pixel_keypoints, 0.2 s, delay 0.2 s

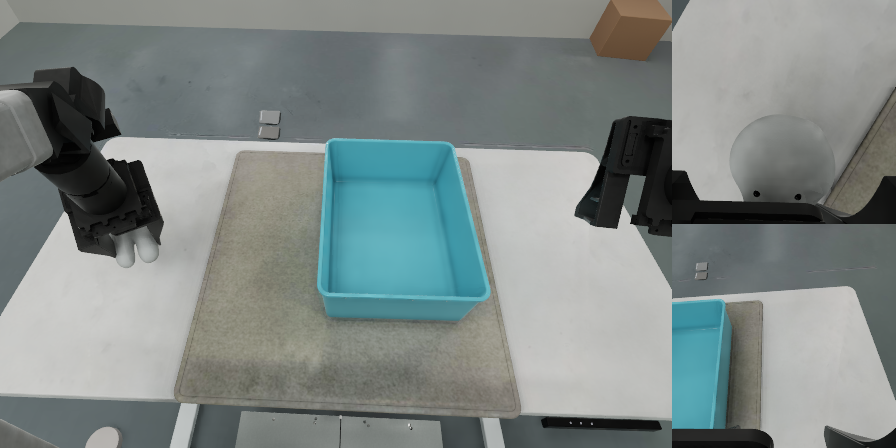R 311 -9 417, 7 -18 98, 99 11 -5, 73. L -288 33 544, -16 36 92, 89 -36 29, 50. Camera 548, 2 -61 -79

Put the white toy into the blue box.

R869523500 L314431371366482398319503405
